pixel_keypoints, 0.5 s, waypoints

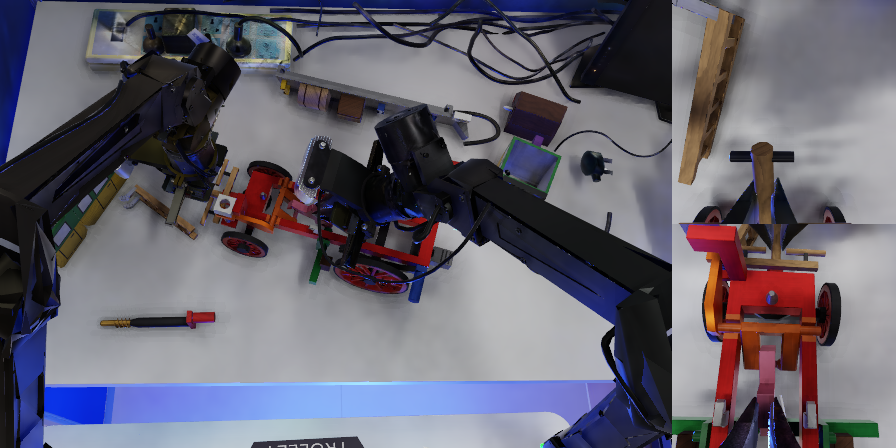R -17 -18 836, -69 10 71, 25 -89 37, 9. L -180 -47 883, -7 38 92, 27 -88 38, 10. Camera 856, 6 -38 -92

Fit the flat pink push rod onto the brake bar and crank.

R559464505489493510493473506 L355383500370439498364457502
